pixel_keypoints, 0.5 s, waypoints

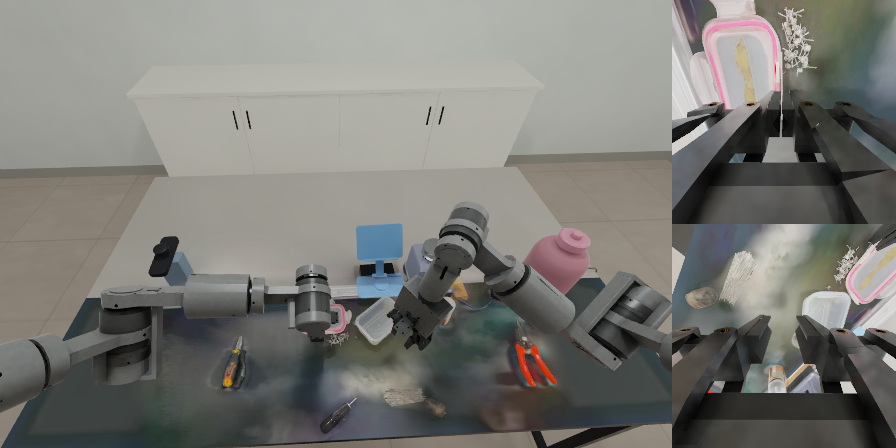R 159 264 754, -7 64 77, -64 -62 45, 28. L -49 291 863, -1 57 82, 5 82 -57, 2. Base. Camera 849, 0 -70 -71

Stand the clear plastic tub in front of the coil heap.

R579634506575679503558653507 L478623453481651461481643456 B500500500
